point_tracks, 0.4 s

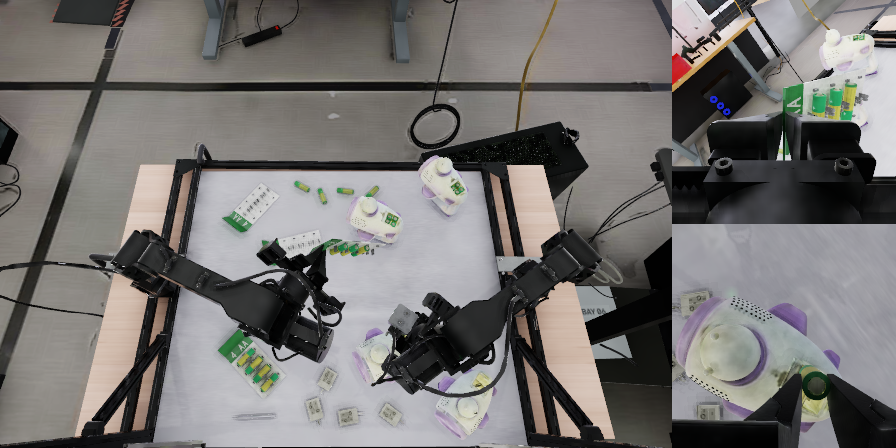R 139 230 815, -28 20 94, 59 -74 33, 13. L -28 50 773, 45 -66 61, 69 69 24, 1. Camera 1031, 1 -42 -91
0: (433.8, 341.0, 0.703)
1: (399.4, 343.1, 0.810)
2: (407.9, 329.8, 0.821)
10: (289.4, 297.4, 0.700)
11: (325.2, 253.6, 0.775)
12: (317.6, 246.2, 0.770)

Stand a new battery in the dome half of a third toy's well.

0: (433.3, 342.5, 0.708)
1: (401.0, 342.2, 0.817)
2: (406.2, 334.2, 0.824)
10: (289.5, 297.4, 0.700)
11: (325.0, 253.3, 0.775)
12: (317.8, 246.4, 0.770)
